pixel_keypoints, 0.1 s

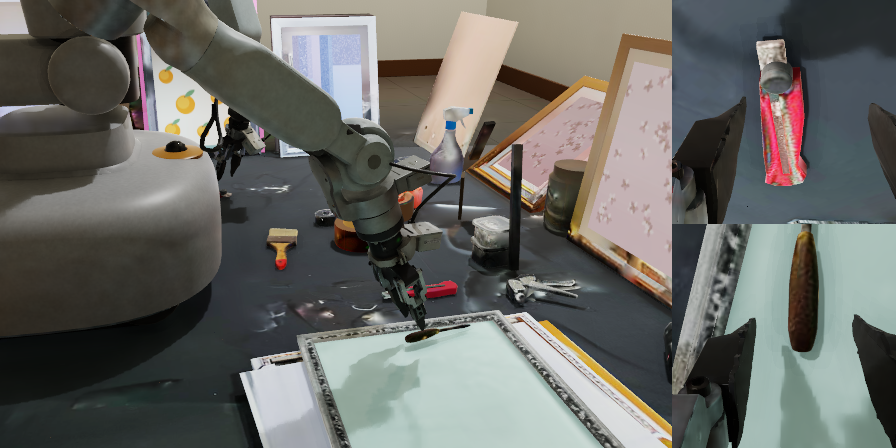R 119 144 995, 31 80 51, 47 34 -81, 41. L -291 -129 1708, -31 81 50, -51 31 -80, 53. Camera 600, 0 -93 -38

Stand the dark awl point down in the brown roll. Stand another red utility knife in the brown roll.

R555551501566628499586652503 L397371509375432511394420513
